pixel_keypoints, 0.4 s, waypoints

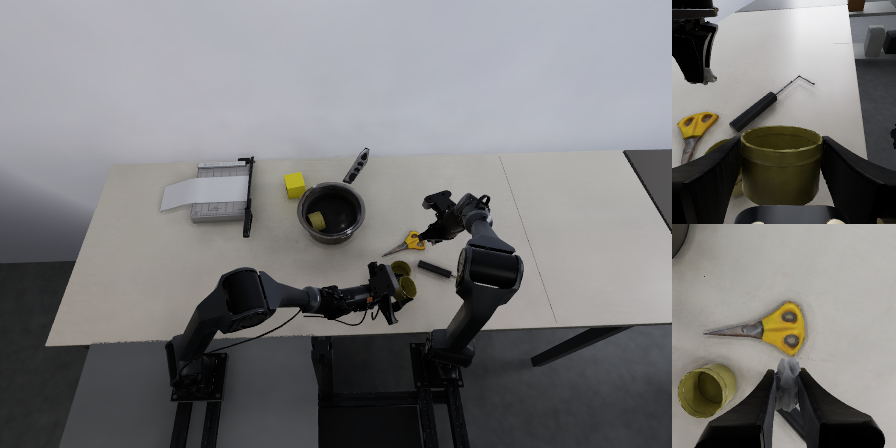R 280 35 1074, -23 32 92, 90 -28 33, 18. L 179 172 989, 84 -5 54, 29 88 -37, 60. Camera 1031, 0 -53 -85

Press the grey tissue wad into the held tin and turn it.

R631495532613525529617520523 L540622521577625528570604518
